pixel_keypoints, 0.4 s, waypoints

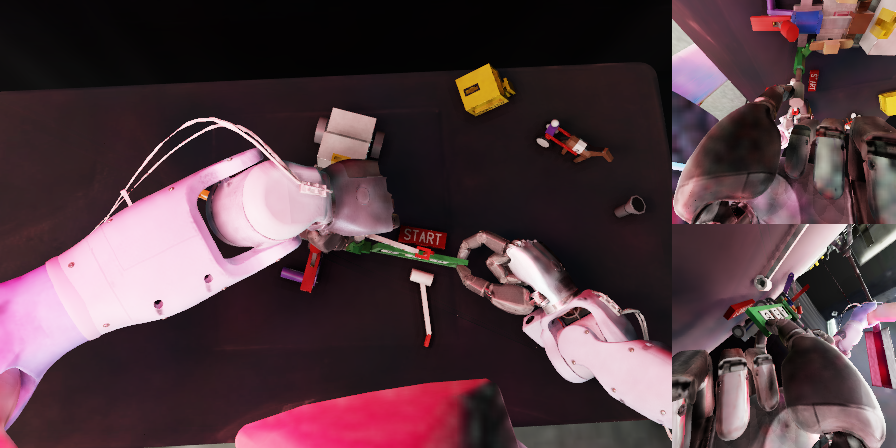R 189 58 890, -86 -6 50, -17 97 -18, 6, tips -46 -81 194, -43 -94 193, -28 -75 101, -8 -76 93, 11 -84 84. L 31 9 775, 0 20 98, 86 -50 10, 17, tips -45 82 193, -44 108 192, -28 79 97, -7 80 91, 12 87 82. Camera 946, 0 -20 -98

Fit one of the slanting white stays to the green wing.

R705571483625549490623568491 L527481500529505499516516501t500500500i500500500m500500500r500500500
